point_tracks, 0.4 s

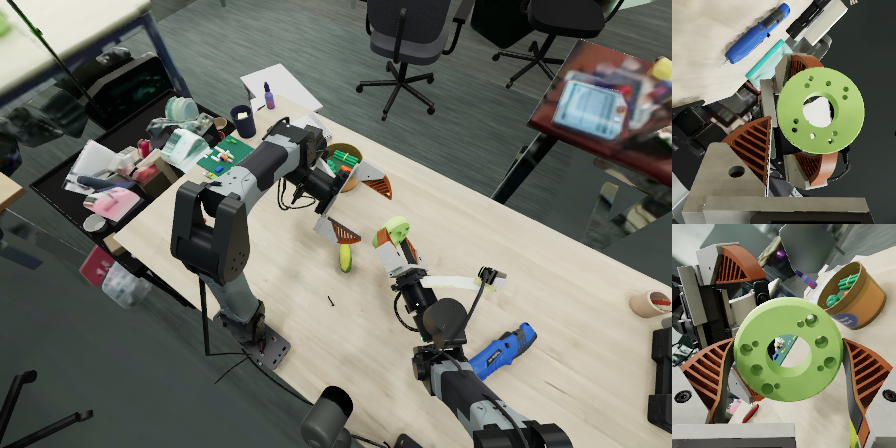R 120 31 663, -33 -85 41, 58 17 80, 91. L 73 -14 663, 84 53 10, 52 -76 -38, 108. Camera 807, 0 -49 -87
0: (417.2, 291.5, 0.613)
1: (380.6, 235.0, 0.618)
2: (403.0, 241.7, 0.707)
10: (322.3, 187.0, 0.651)
11: (387.6, 193.5, 0.639)
12: (353.7, 239.7, 0.688)

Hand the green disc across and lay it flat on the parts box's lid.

0: (418.3, 289.1, 0.609)
1: (386.8, 233.4, 0.629)
2: (400.7, 237.5, 0.685)
10: (323.0, 186.4, 0.651)
11: (388.3, 192.6, 0.638)
12: (354.7, 239.2, 0.686)
